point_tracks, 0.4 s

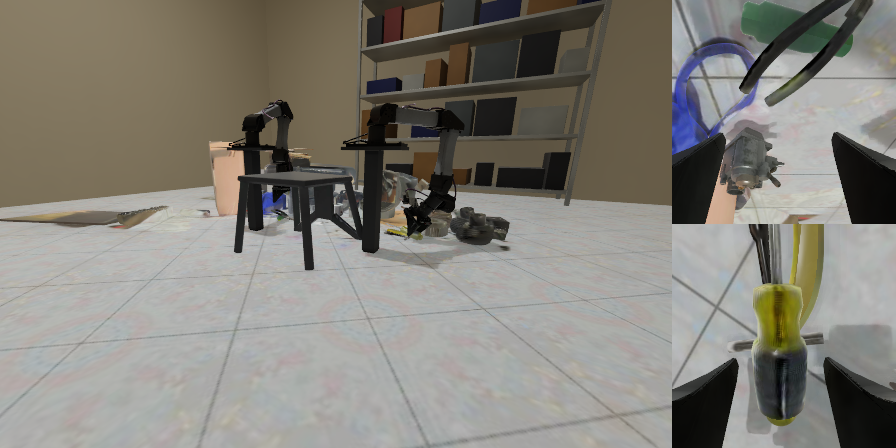R 346 38 1255, -51 66 55, 72 -3 70, 67. L -350 -143 1619, -2 97 24, 16 24 -96, 83. Camera 366, 1 -97 -24
0: (431.4, 214.2, 1.189)
1: (407.6, 232.9, 1.225)
2: (417.8, 232.0, 1.285)
10: (275.0, 178.4, 1.591)
11: (275.3, 200.7, 1.570)
12: (276.1, 198.0, 1.668)

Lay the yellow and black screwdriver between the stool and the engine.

0: (431.3, 214.3, 1.189)
1: (407.9, 233.0, 1.226)
2: (417.6, 232.2, 1.283)
